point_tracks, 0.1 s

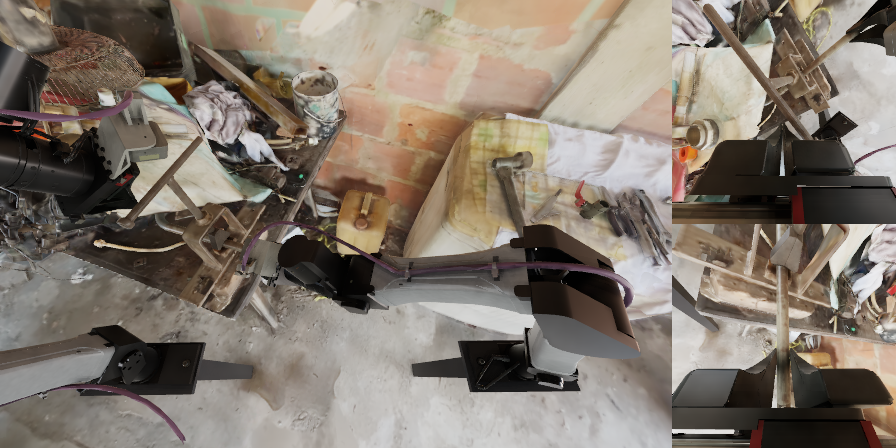R -126 81 569, -76 -14 64, 27 -96 11, 20. L -322 -35 391, 21 6 97, 54 82 -17, 0. Camera 567, 0 -52 -85
0: (318.5, 273.1, 0.492)
1: (278.6, 267.8, 0.566)
2: (283.8, 250.9, 0.571)
10: (21.2, 185.1, 0.274)
11: (134.2, 206.8, 0.389)
12: (129.2, 196.5, 0.393)

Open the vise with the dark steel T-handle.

0: (323.3, 273.1, 0.505)
1: (286.5, 264.8, 0.584)
2: (288.9, 256.5, 0.586)
10: (39.0, 196.3, 0.265)
11: (148.4, 213.9, 0.381)
12: (142.5, 203.7, 0.384)
